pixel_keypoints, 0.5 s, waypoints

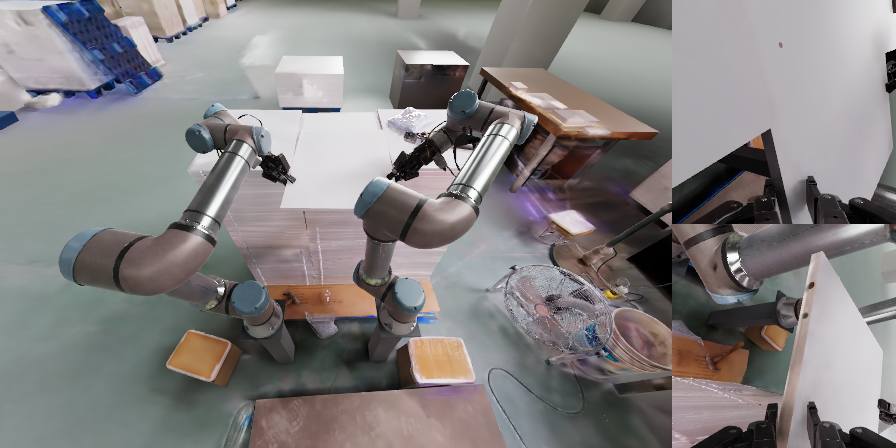R 205 -167 849, -76 57 31, -58 -39 -72, 27. L -168 -153 840, 69 63 35, 64 -31 -70, 29. Camera 567, 1 -66 -75

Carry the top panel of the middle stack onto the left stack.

R586393489558428478556424500 L427396478455431494453434470
